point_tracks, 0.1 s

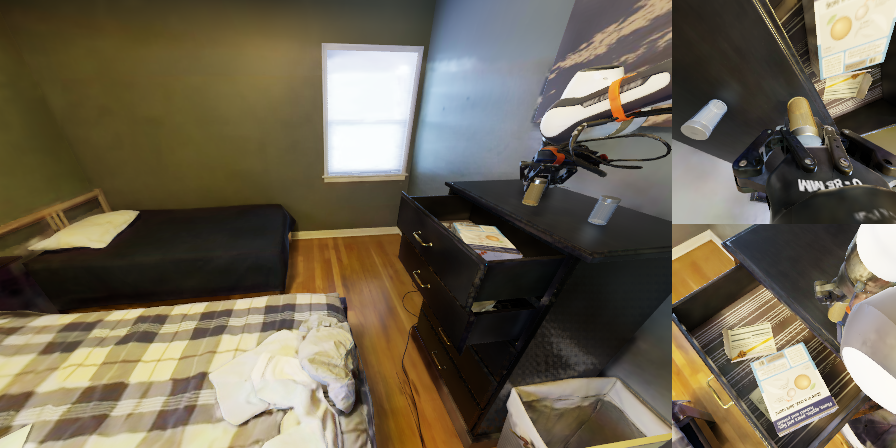R 669 -117 758, 16 72 68, -87 -22 44, 44. Camera 333, 0 -89 -46
0: (552.7, 156.2, 0.676)
1: (547.5, 190.6, 0.743)
2: (523.4, 187.7, 0.772)

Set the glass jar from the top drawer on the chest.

0: (561.5, 162.4, 0.663)
1: (545.3, 195.1, 0.743)
2: (536.2, 194.1, 0.752)
